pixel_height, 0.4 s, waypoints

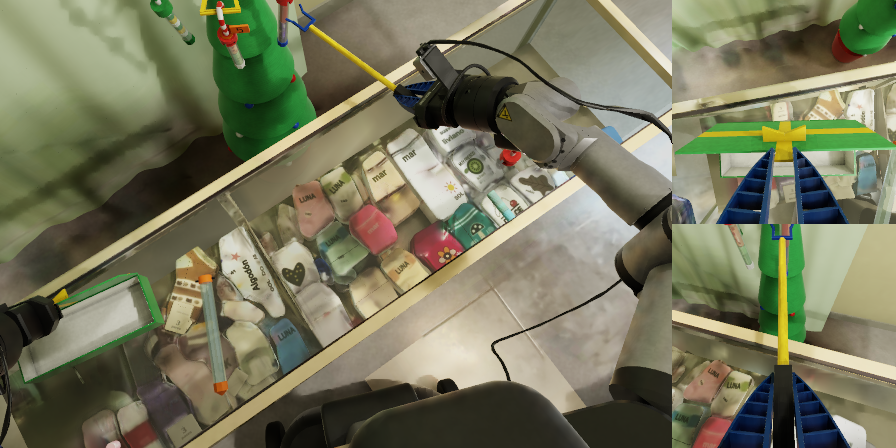R 131 828 474, -59 65 48, 63 0 78, 16. L -459 750 59, -17 93 34, 90 0 43, 18. Camera 910, 0 97 25, 100 0 0

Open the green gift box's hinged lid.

R404095082500500500484 L037302159493500497498
